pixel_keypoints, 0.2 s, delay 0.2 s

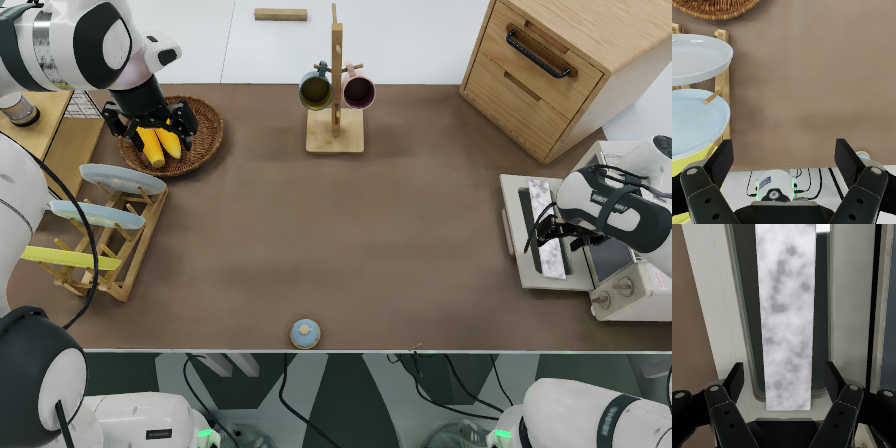R 500 48 983, -11 48 87, 99 15 5, 76. L -320 -141 813, 3 55 83, 100 0 -3, 88. Camera 949, 1 -48 -88

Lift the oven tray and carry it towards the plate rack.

R746500517695534516734542515
